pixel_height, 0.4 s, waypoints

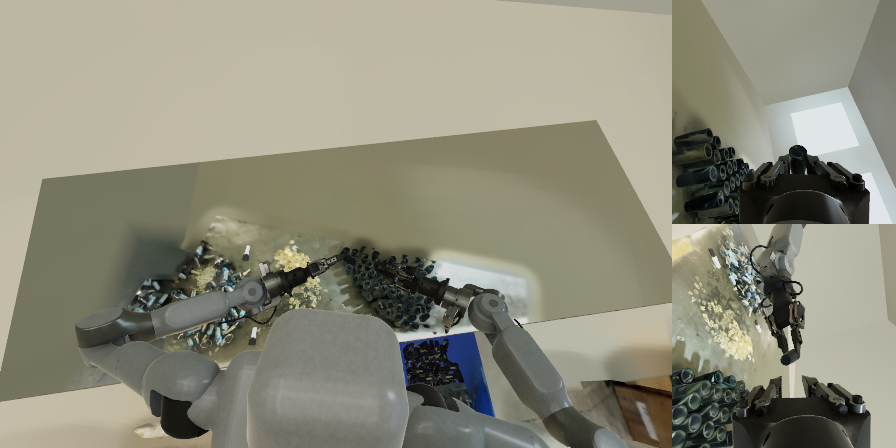R 137 996 322, -86 23 45, -8 -94 33, 29. L 39 1010 360, 91 -4 42, 5 -98 -20, 22. Camera 1190, 2 91 42, 100 -2 0

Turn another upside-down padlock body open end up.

R391280168474505459499 L350272154537516534478
